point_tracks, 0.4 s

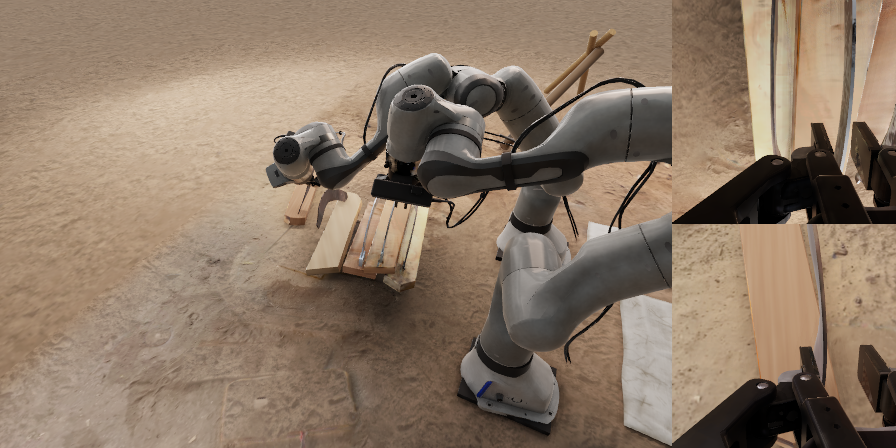R -103 -141 1333, 6 12 99, 93 35 -10, 29. L 164 -54 1002, 8 50 87, -96 -20 20, 18. Camera 943, -1 -75 -66
0: (299.5, 172.6, 1.214)
1: (298.1, 178.9, 1.336)
2: (311.7, 184.0, 1.331)
10: (405.1, 173.3, 0.898)
11: (394.0, 200.9, 1.006)
12: (409.3, 203.9, 0.998)

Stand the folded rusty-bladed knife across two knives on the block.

0: (299.5, 172.7, 1.214)
1: (298.0, 178.9, 1.336)
2: (311.8, 184.0, 1.331)
10: (408.3, 169.0, 0.895)
11: (396.3, 199.7, 0.999)
12: (411.7, 202.6, 0.991)
